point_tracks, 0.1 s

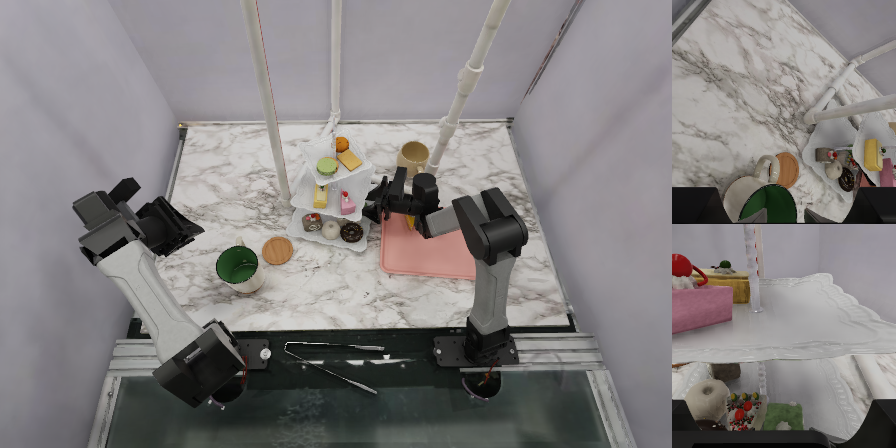R 77 -54 1075, -93 -19 31, 32 -83 46, 47. L -308 24 809, 22 -26 94, 77 -55 -33, 32. Camera 961, 0 -49 -87
0: (403.5, 212.7, 1.039)
1: (359.3, 214.7, 1.060)
2: (365.9, 196.2, 1.091)
10: (158.3, 253.5, 0.696)
11: (202.7, 228.5, 0.800)
12: (187.5, 241.4, 0.818)

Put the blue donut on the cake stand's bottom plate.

0: (416.4, 210.7, 1.007)
1: (370.6, 213.2, 1.026)
2: (376.5, 193.6, 1.055)
10: (158.3, 253.4, 0.696)
11: (202.7, 228.4, 0.800)
12: (187.4, 241.4, 0.818)
